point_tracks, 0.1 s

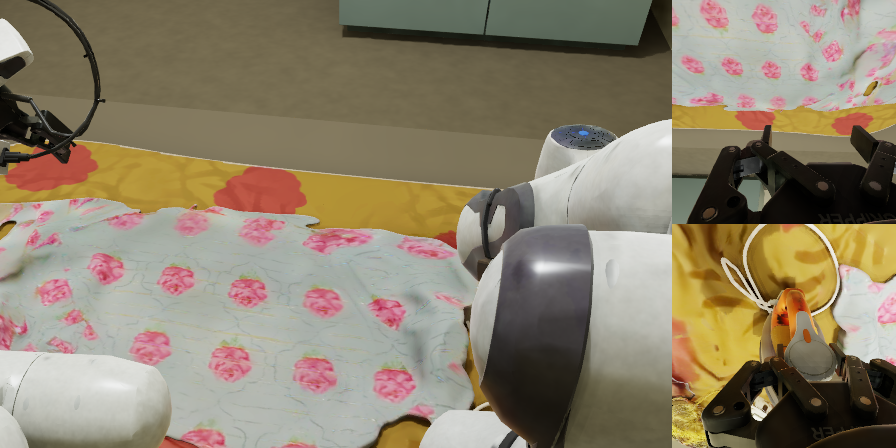R 298 156 937, 9 74 67, -96 -11 26, 55. L -415 -94 902, 9 37 92, -99 -8 13, 88. Camera 916, 0 -76 -65
0: (554.0, 275.2, 0.857)
1: (570.5, 336.5, 0.928)
2: (516.2, 328.5, 0.947)
10: (-15.0, 109.4, 0.791)
11: (-0.6, 153.4, 0.908)
12: (72.5, 158.6, 0.895)

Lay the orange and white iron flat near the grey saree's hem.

0: (559.1, 245.9, 0.846)
1: (559.4, 307.1, 0.923)
2: (534.7, 303.6, 0.932)
10: (-15.0, 109.4, 0.791)
11: (-0.6, 153.4, 0.908)
12: (72.4, 158.6, 0.895)
